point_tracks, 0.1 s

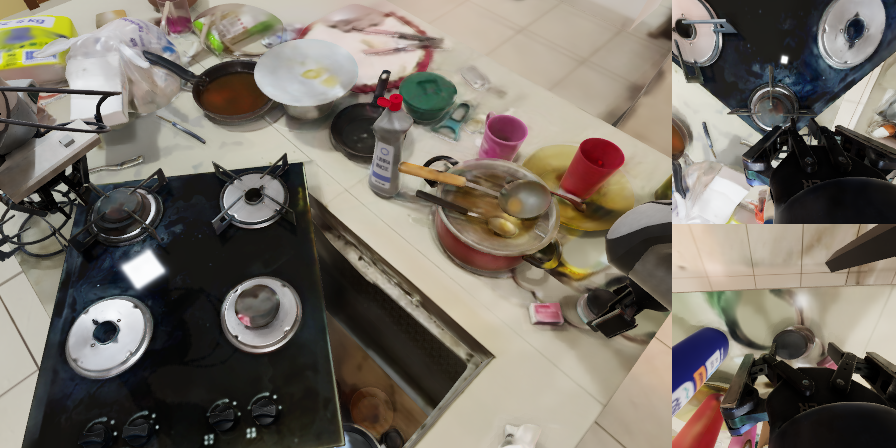R 476 154 765, -10 46 88, -74 56 -38, 88. L -446 -31 729, 2 54 84, -58 69 -43, 31. Camera 748, 0 -55 -84
0: (654.9, 288.4, 0.659)
1: (619.0, 292.0, 0.785)
2: (588.2, 330.5, 0.744)
10: (28.4, 158.1, 0.628)
11: (59.5, 216.0, 0.718)
12: (84.9, 195.9, 0.740)

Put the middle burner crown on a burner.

0: (646.8, 286.8, 0.679)
1: (613.9, 290.1, 0.805)
2: (583.5, 327.8, 0.765)
10: (7.0, 154.9, 0.641)
11: (38.4, 212.5, 0.730)
12: (64.3, 193.4, 0.752)
